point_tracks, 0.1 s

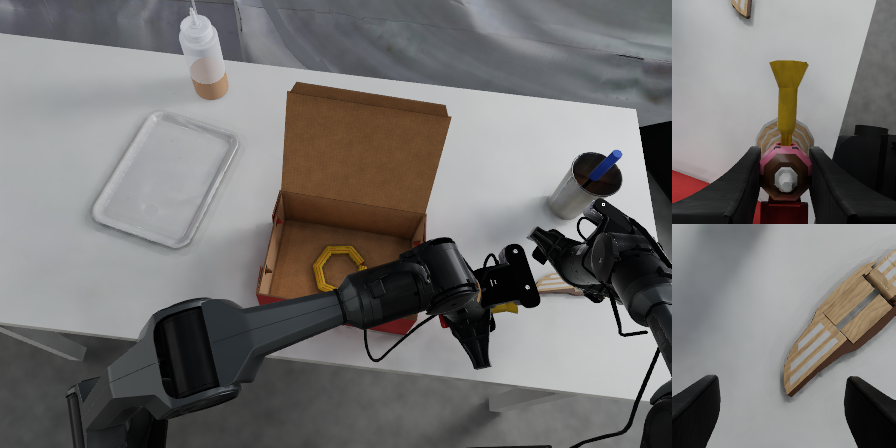R 366 70 823, 9 13 99, 78 60 -15, 70. L 194 124 713, 39 32 86, 16 90 -40, 28. Camera 851, 5 -41 -91
0: (592.5, 262.7, 0.705)
1: (538.7, 250.0, 0.830)
2: (586.1, 284.3, 0.816)
10: (458.9, 295.3, 0.610)
11: (478.9, 328.8, 0.704)
12: (469.7, 295.9, 0.723)

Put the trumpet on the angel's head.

0: (602.1, 262.2, 0.708)
1: (547.8, 251.0, 0.834)
2: (592.1, 290.7, 0.817)
10: (466.2, 294.0, 0.638)
11: (477.0, 316.1, 0.741)
12: (472.7, 302.9, 0.749)
